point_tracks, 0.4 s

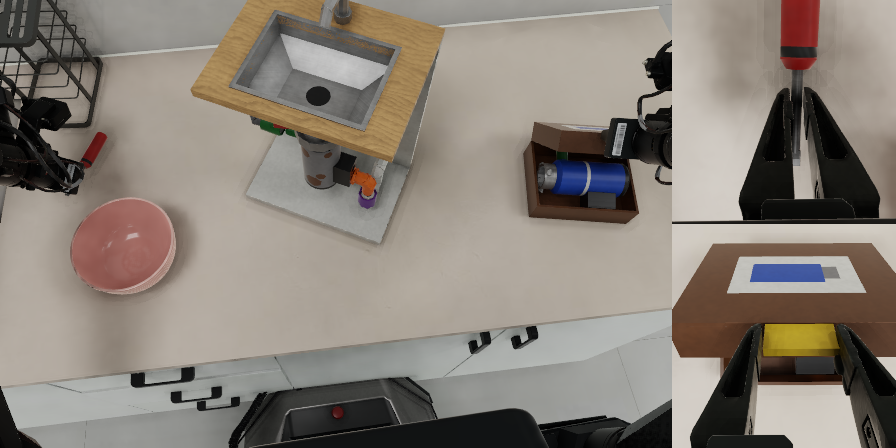R 400 -119 711, 5 -24 97, 100 8 -3, 40. L -421 -77 825, 11 0 99, 96 25 -11, 5. Camera 763, 0 -42 -91
0: (675.8, 145.9, 0.595)
1: (602.2, 136.5, 0.712)
2: (646.1, 139.7, 0.710)
10: (20.2, 167.8, 0.706)
11: (81.6, 177.8, 0.824)
12: (67.3, 174.1, 0.826)

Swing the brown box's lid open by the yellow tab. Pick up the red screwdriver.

0: (675.2, 94.5, 0.601)
1: (605.4, 92.6, 0.718)
2: (644.9, 95.4, 0.716)
10: (19.7, 167.5, 0.705)
11: (79.6, 177.0, 0.824)
12: (68.3, 174.1, 0.826)
